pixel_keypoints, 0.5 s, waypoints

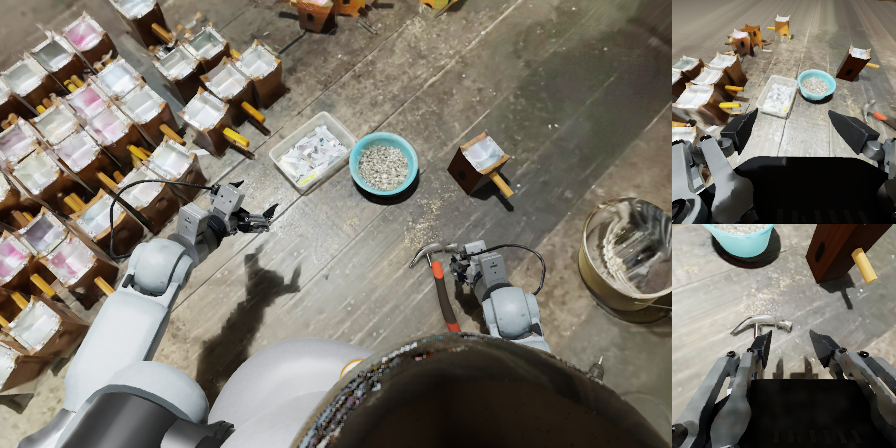R 316 74 1155, -4 -31 95, 96 -27 -5, 52. L -166 -68 1022, 45 -48 76, 84 52 -17, 92. Camera 1236, 0 -31 -95

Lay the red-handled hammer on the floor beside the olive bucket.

R635602492601574490632565496
